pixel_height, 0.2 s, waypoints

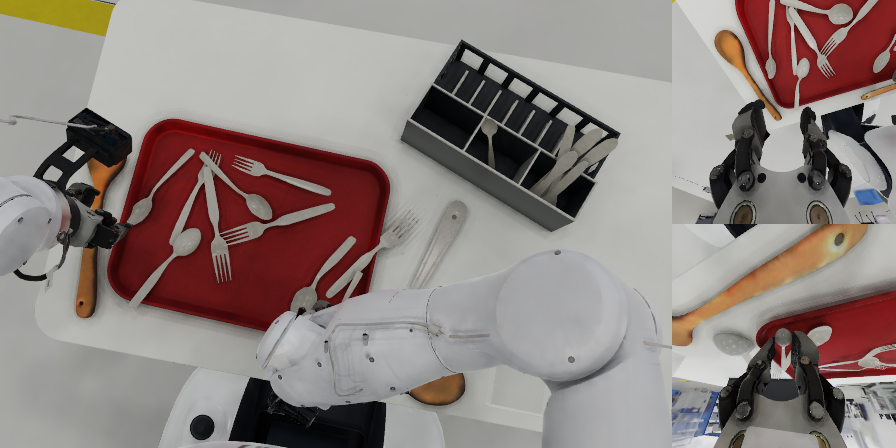R -10 968 9, 9 99 15, -86 0 51, 21. L -300 802 142, 10 98 16, 86 -1 -51, 46. Camera 998, 0 99 17, 100 0 0

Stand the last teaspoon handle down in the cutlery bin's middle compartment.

R329324060500500500479 L104220196500500500499
